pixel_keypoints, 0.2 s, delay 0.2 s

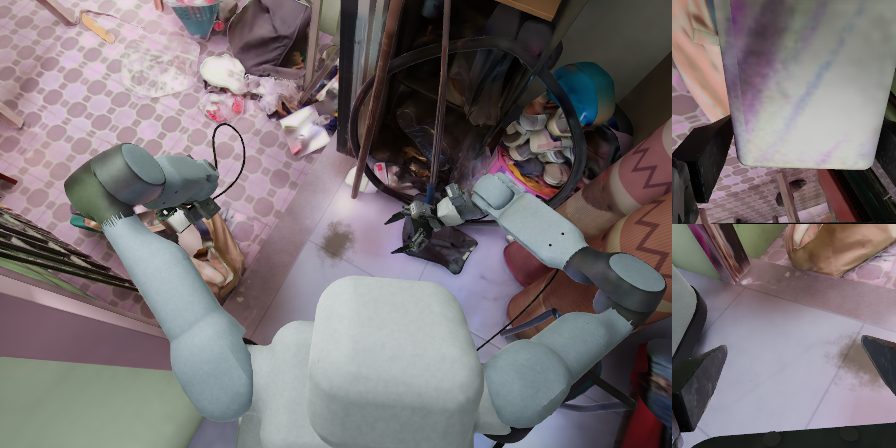R 144 39 1175, -81 39 44, -12 -85 52, 91. L -485 -44 1260, -53 20 82, -55 66 -51, 78. Camera 1427, 1 -35 -94

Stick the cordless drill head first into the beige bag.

R592496500556550498549493502 L353483514337505524352486505
